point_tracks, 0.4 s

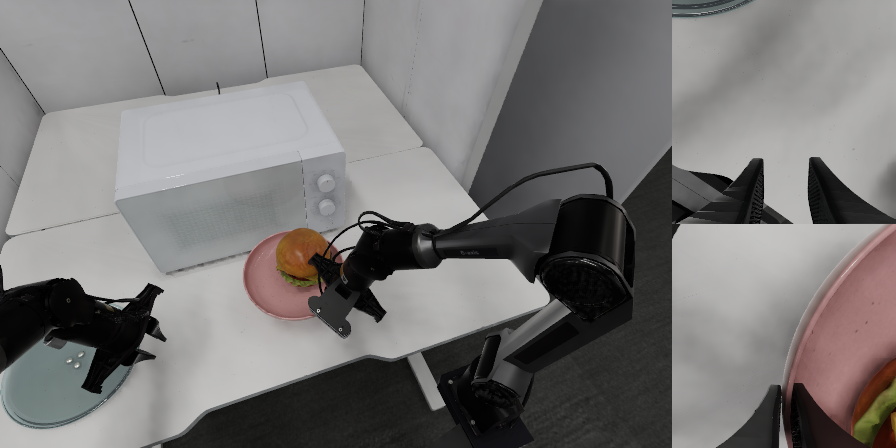R 1 147 709, -25 47 85, -76 -64 13, 5. L -309 204 611, 15 51 85, 36 -83 43, 24. Camera 724, 0 -65 -76
0: (354.0, 278.1, 0.607)
1: (341.2, 303.5, 0.707)
2: (331.5, 295.0, 0.710)
10: (102.5, 326.1, 0.509)
11: (159.4, 333.2, 0.620)
12: (144.3, 358.4, 0.601)

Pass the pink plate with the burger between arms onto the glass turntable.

0: (326.1, 279.8, 0.606)
1: (315.0, 306.4, 0.704)
2: (306.3, 300.9, 0.704)
10: (130.5, 319.0, 0.502)
11: (182.7, 321.2, 0.617)
12: (168.6, 346.6, 0.600)
